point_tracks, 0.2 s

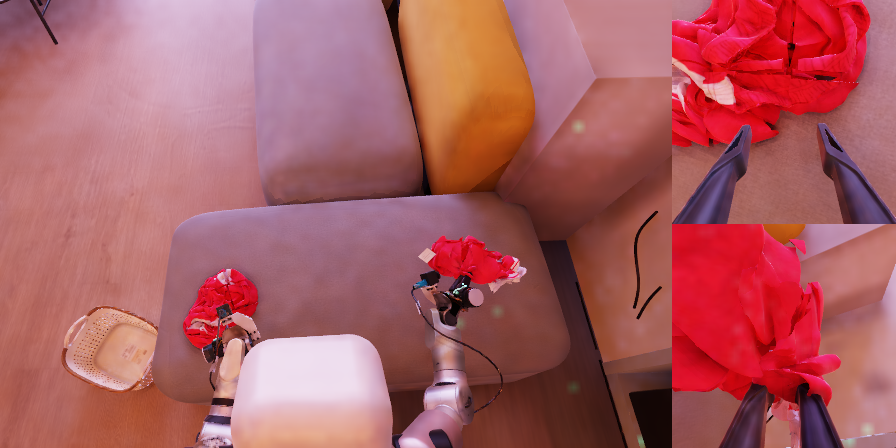R 320 108 977, 53 -76 39, 32 -24 -92, 11. L -261 259 1052, -28 -19 94, 90 -39 19, 42. Camera 1120, 0 -44 -90
0: (447.0, 310.2, 0.931)
1: (463.9, 269.6, 0.992)
2: (471.8, 267.7, 0.963)
10: (238.2, 344.9, 0.939)
11: (247.1, 318.3, 1.058)
12: (224.5, 328.5, 1.046)

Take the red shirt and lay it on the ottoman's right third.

0: (457.1, 311.6, 0.950)
1: (478.2, 275.0, 1.008)
2: (483.1, 273.6, 0.989)
10: (238.2, 344.9, 0.939)
11: (247.2, 318.3, 1.058)
12: (224.5, 328.7, 1.046)
